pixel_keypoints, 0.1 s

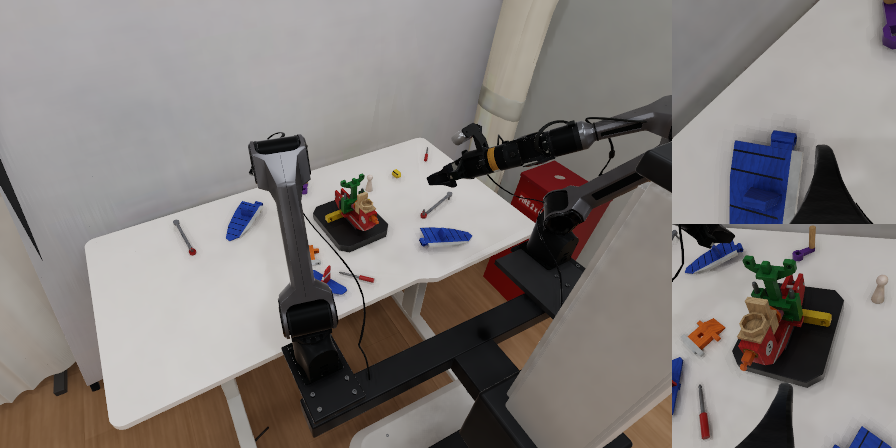R 260 -124 1004, -68 16 71, 63 -38 68, 81. L -171 -110 1167, -13 14 98, 94 35 7, 43. Camera 840, 0 -73 -68

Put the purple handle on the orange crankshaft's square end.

R650406500596434503612418498 L442430524453446524430435519
